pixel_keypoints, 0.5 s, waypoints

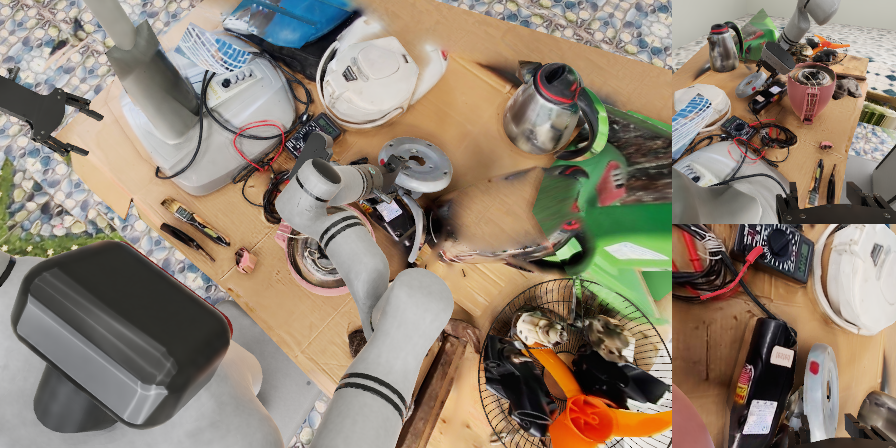R 116 -91 885, 47 -14 87, 45 -81 -38, 45. L -403 -148 735, 68 35 64, -25 94 -24, 59. Camera 960, 0 -25 -97

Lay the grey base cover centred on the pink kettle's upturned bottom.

R543436550557451545573407544 L165303500241398499261329501
